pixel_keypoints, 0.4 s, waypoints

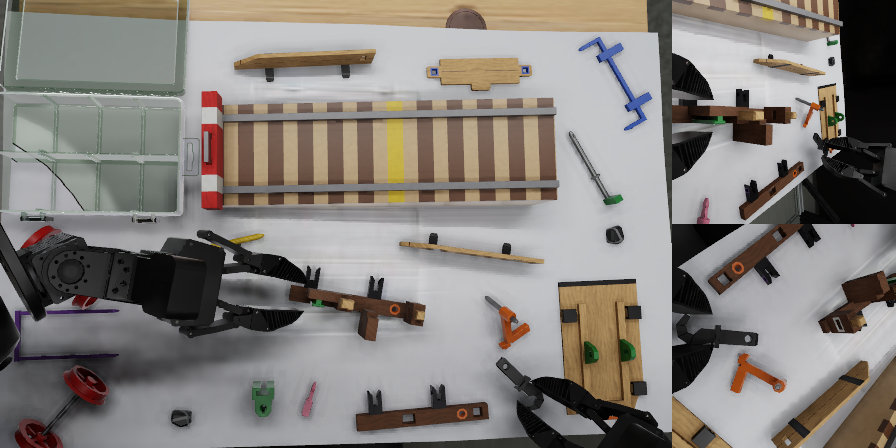R 228 201 667, -48 -27 83, 62 -78 10, 25. L -49 77 640, 81 18 56, -17 98 -8, 28. Camera 699, 9 -7 -99

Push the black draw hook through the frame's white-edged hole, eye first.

R746709499644671492649645487 L351586500452641500459571500
